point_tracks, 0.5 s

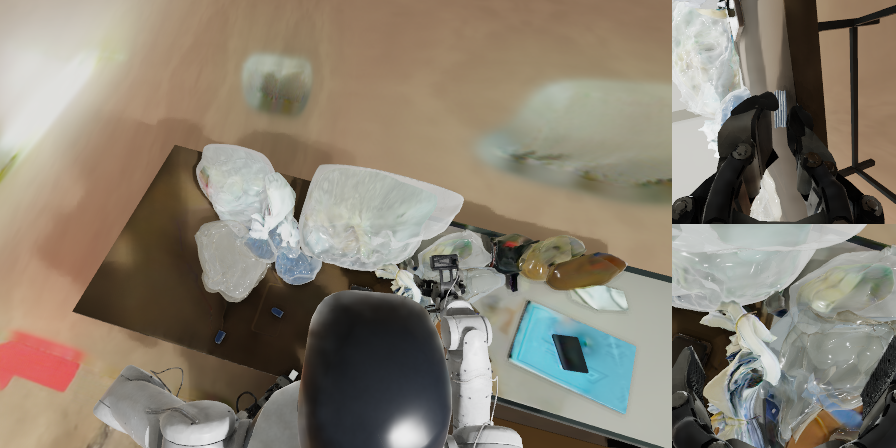R 289 146 1118, -6 -45 89, 100 -6 4, 120. L -143 482 1164, 64 -43 63, -25 67 70, 7. Camera 1273, 2 -48 -88
0: (448.8, 300.0, 1.011)
1: (411.6, 275.7, 1.115)
2: (459.1, 272.7, 1.121)
10: (258.1, 412.6, 1.087)
11: (287.9, 384.9, 1.173)
12: (289.4, 381.5, 1.154)

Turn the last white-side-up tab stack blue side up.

10: (257.8, 410.7, 1.072)
11: (288.3, 382.7, 1.156)
12: (288.4, 379.1, 1.144)
